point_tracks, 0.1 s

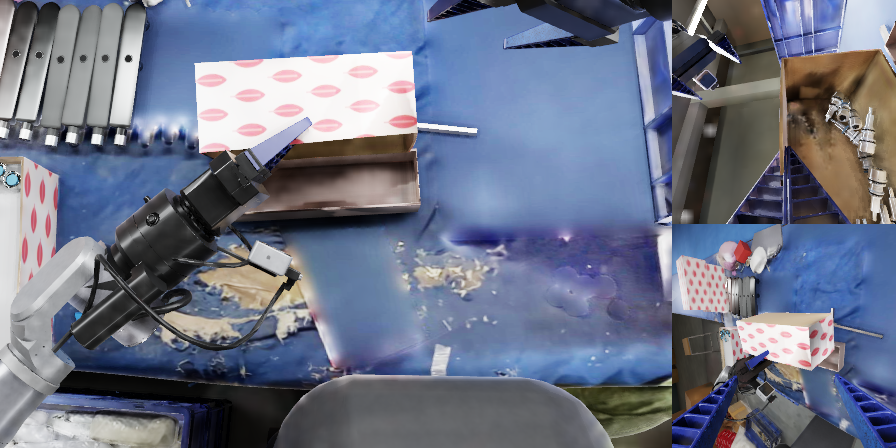R 124 -174 596, -61 -2 79, 79 7 61, 99. L -31 -105 724, 81 -59 -1, 2 1 100, 3. Camera 865, -4 -19 -98
0: (602.0, -7.9, 0.501)
1: (428.7, 8.7, 0.560)
2: (518.8, 42.6, 0.633)
10: (216.6, 192.3, 0.725)
11: (307.5, 127.4, 0.735)
12: (306.2, 124.1, 0.712)

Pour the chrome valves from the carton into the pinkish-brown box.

0: (602.1, -8.0, 0.501)
1: (428.4, 8.5, 0.560)
2: (519.0, 42.5, 0.633)
10: (217.4, 204.7, 0.730)
11: (307.0, 138.3, 0.733)
12: (305.9, 137.5, 0.713)
